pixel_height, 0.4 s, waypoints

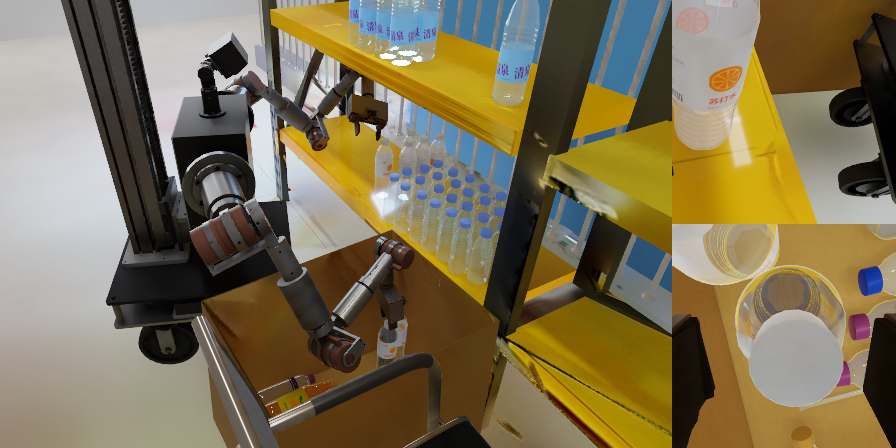R 161 1088 1081, 13 99 4, 30 -1 -95, 49. L 114 737 1648, -2 50 -87, -94 -30 -15, 72. Camera 1332, 0 56 83, 100 0 0

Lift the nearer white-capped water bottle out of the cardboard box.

R389322230499500501499 L367133604495506496500
